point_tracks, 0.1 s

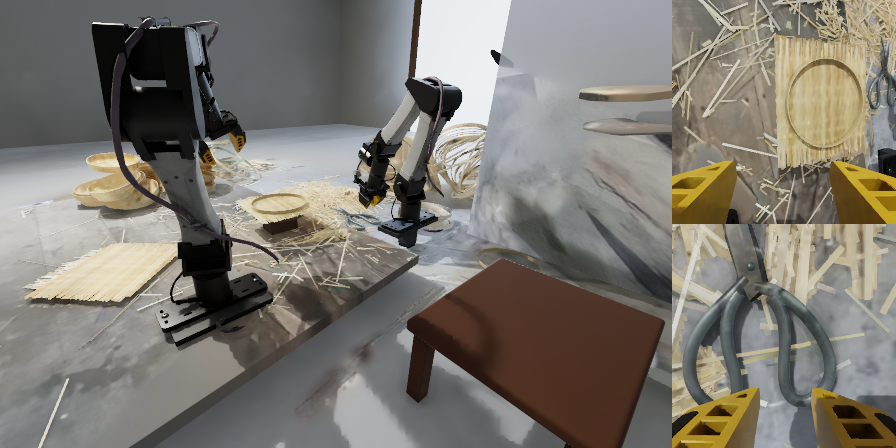R 127 -75 1132, -15 77 62, 82 -25 51, 31. L -269 -170 716, 6 60 80, 78 -53 34, 56. Camera 458, 0 -92 -40
0: (376.8, 177.1, 1.057)
1: (364.2, 205.9, 1.119)
2: (374.5, 202.9, 1.145)
10: (203.5, 107.8, 0.620)
11: (238.4, 146.3, 0.729)
12: (209.7, 160.6, 0.703)

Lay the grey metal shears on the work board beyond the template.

0: (377.4, 178.0, 1.061)
1: (364.4, 206.7, 1.121)
2: (374.5, 203.9, 1.148)
10: (203.6, 107.8, 0.620)
11: (238.4, 146.3, 0.729)
12: (209.5, 160.6, 0.703)
